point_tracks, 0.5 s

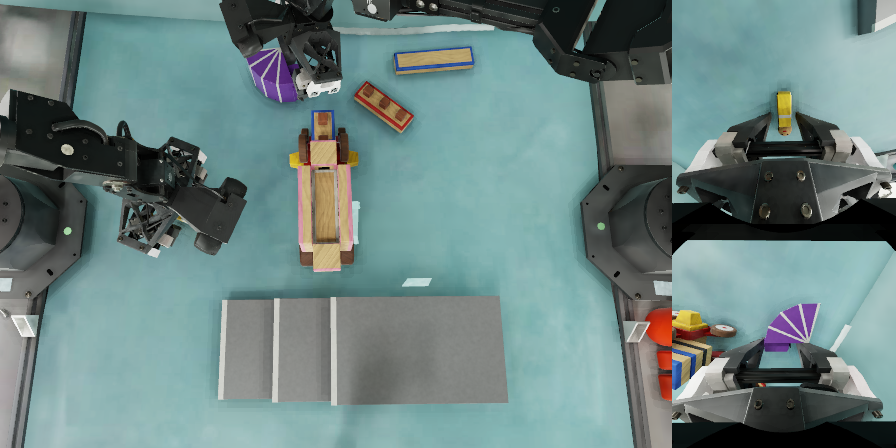R -58 -230 696, -27 29 92, -34 -92 19, 55. L -227 -20 661, -2 21 98, -38 90 -20, 42. Camera 668, 1 -21 -98
0: (315.8, 20.4, 0.586)
1: (306.3, 96.1, 0.689)
2: (290.7, 54.8, 0.703)
10: (150.2, 187.1, 0.544)
11: (171.8, 229.8, 0.655)
12: (190.9, 191.7, 0.668)

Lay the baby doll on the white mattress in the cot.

0: (317.3, 21.0, 0.586)
1: (308.3, 96.6, 0.689)
2: (292.4, 55.9, 0.703)
10: (150.0, 187.2, 0.544)
11: (171.8, 229.8, 0.655)
12: (190.7, 191.8, 0.668)
